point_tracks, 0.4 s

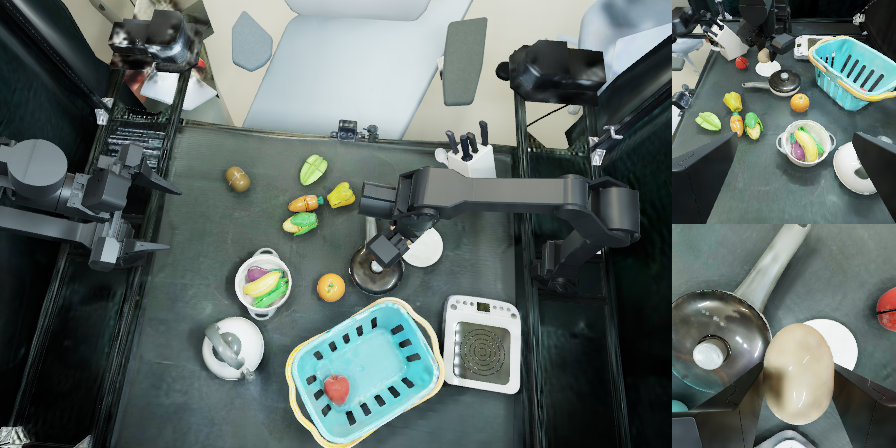R 140 25 865, -1 29 96, 73 -65 20, 38. L -262 -8 660, 81 24 53, -8 95 -31, 86. Camera 928, 0 -31 -95
0: (415.3, 218.8, 0.750)
1: (394.4, 245.6, 0.859)
2: (414.2, 227.1, 0.870)
10: (81.2, 197.6, 0.596)
11: (161.2, 251.5, 0.643)
12: (174.9, 187.4, 0.676)

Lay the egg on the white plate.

0: (441.0, 220.0, 0.776)
1: (420.2, 245.2, 0.885)
2: (436.8, 231.2, 0.894)
10: (81.2, 197.6, 0.596)
11: (161.3, 251.4, 0.643)
12: (174.9, 187.3, 0.676)
